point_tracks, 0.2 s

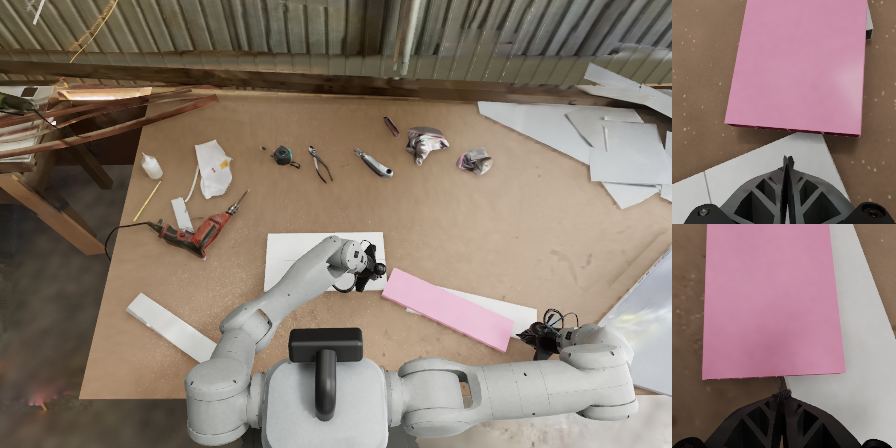R 547 331 1214, -32 15 93, 49 -81 30, 0. L 140 166 1311, 50 35 79, -30 93 -22, 0. Camera 1292, 1 -49 -87
0: (552.9, 339.9, 1.102)
1: (518.6, 338.4, 1.211)
2: (521.0, 332.4, 1.218)
10: (363.0, 265.6, 1.216)
11: (378.8, 278.6, 1.309)
12: (380.5, 272.6, 1.313)

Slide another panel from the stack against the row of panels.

0: (556.6, 341.4, 1.102)
1: (522.0, 339.7, 1.211)
2: (524.4, 333.7, 1.217)
10: (366.1, 264.0, 1.217)
11: (381.7, 277.6, 1.310)
12: (383.5, 271.6, 1.314)
